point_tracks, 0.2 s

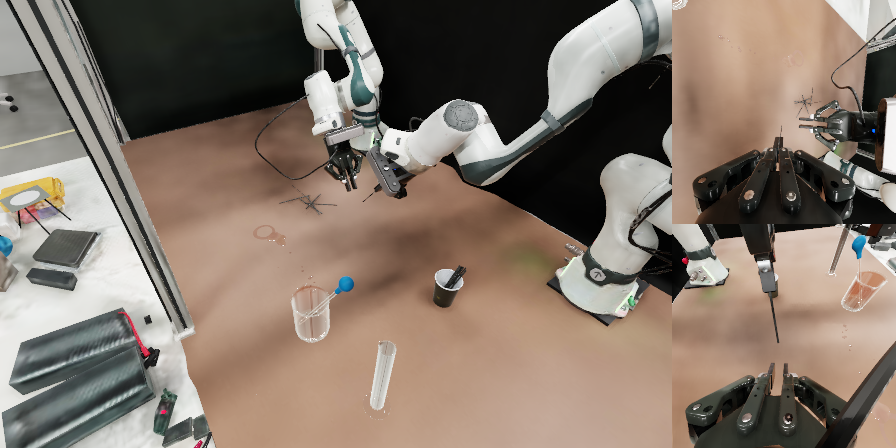R 47 -120 1099, 31 93 17, -87 35 -34, 16. L 122 -102 976, -35 30 89, -44 -89 13, 2. Camera 789, 0 -76 -65
0: (339.1, 149.3, 1.079)
1: (355.8, 184.3, 1.105)
2: (346.0, 187.9, 1.093)
10: (401.2, 169.0, 0.869)
11: (377.5, 184.4, 0.977)
12: (381.1, 191.3, 0.974)

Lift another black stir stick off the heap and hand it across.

0: (336.2, 146.4, 1.088)
1: (352.1, 181.3, 1.118)
2: (341.9, 184.8, 1.109)
10: (410.1, 168.3, 0.850)
11: (385.9, 186.7, 0.957)
12: (389.4, 192.9, 0.953)
